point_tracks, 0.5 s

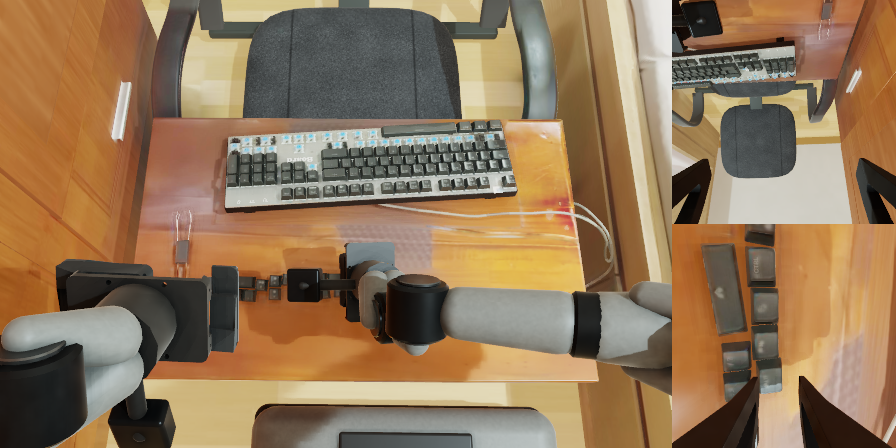R 23 74 847, -25 -2 97, -1 -100 -2, 24. L -144 48 518, 1 -26 97, -100 -4 0, 89. Camera 852, -1 -34 -94
0: (378.5, 284.6, 0.730)
1: (352.2, 290.2, 0.847)
2: (351.8, 259.9, 0.846)
10: (123.3, 338.5, 0.402)
11: (110.4, 275.5, 0.518)
12: (234.2, 280.7, 0.518)

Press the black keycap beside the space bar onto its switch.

0: (377.5, 286.9, 0.741)
1: (351.5, 291.4, 0.857)
2: (351.1, 261.7, 0.856)
10: (123.3, 338.6, 0.402)
11: (110.4, 275.6, 0.518)
12: (234.2, 280.8, 0.518)
